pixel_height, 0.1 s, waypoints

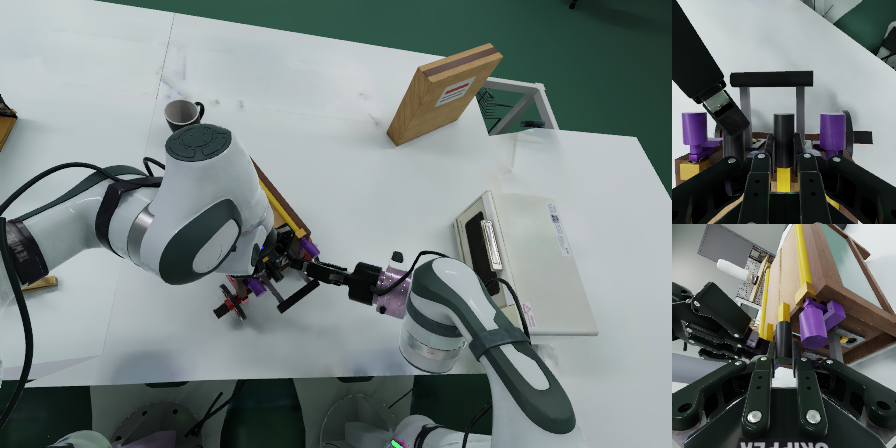R 49 648 221, -91 28 32, 38 87 32, 20. L -5 645 210, 25 96 -9, -77 14 -63, 19. Camera 868, 17 89 43, 98 -19 0

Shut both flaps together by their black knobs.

R299263217500499499480 L271267220502499502481
